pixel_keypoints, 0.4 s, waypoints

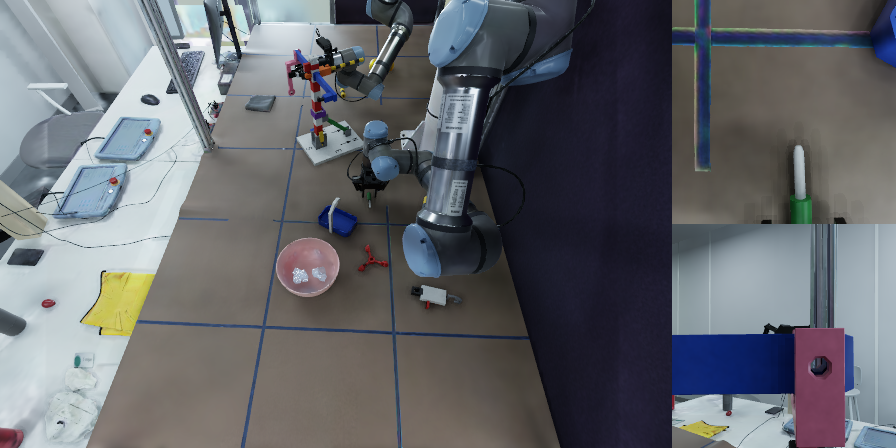R -180 -598 1329, -89 37 -26, -45 -73 51, 13. L 130 -118 1304, 1 58 81, -100 1 0, 43. Camera 1016, -2 -58 -82

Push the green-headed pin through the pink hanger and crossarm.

R482266500456279502455275498 L535424503524456503543456503
